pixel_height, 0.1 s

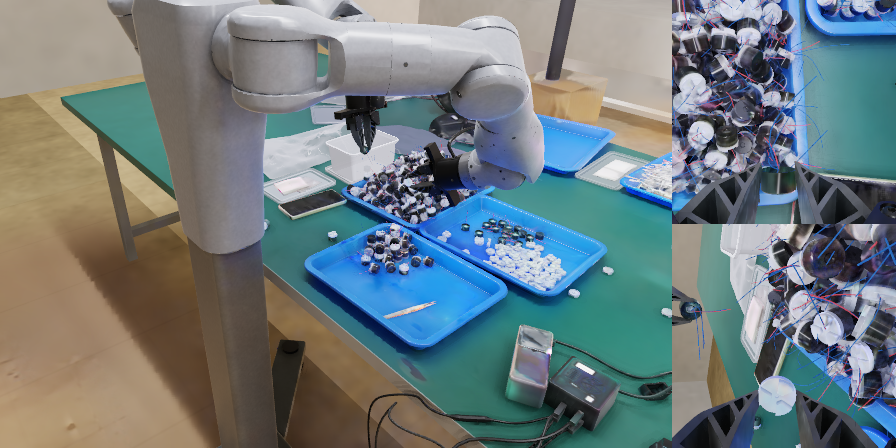R 165 528 1071, -66 47 58, 45 87 -19, 18. L 66 492 1181, 13 98 -16, -77 0 -64, 18. Camera 651, 0 51 86, 100 0 0

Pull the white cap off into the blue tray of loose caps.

R415183119496496491482 L363146157500500501482
